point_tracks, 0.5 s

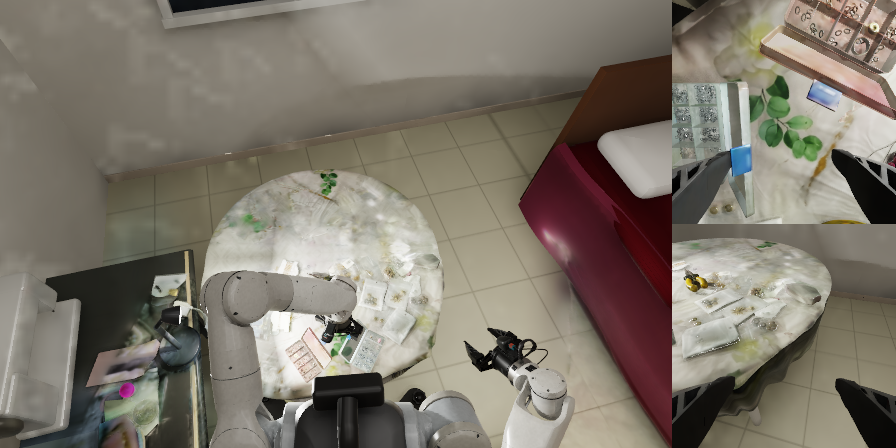R 411 332 1192, -37 -30 88, 89 -39 24, 82. L 12 321 1259, 1 54 84, -89 -38 25, 82. Camera 1309, -1 -54 -84
0: (509.4, 364.1, 1.086)
1: (464.2, 347.4, 1.179)
2: (492.8, 331.2, 1.204)
10: (340.0, 315.7, 1.158)
11: (325.3, 322.2, 1.272)
12: (355.1, 337.1, 1.246)

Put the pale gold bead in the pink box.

10: (342.7, 314.6, 1.142)
11: (333.6, 324.3, 1.251)
12: (351.9, 333.5, 1.235)
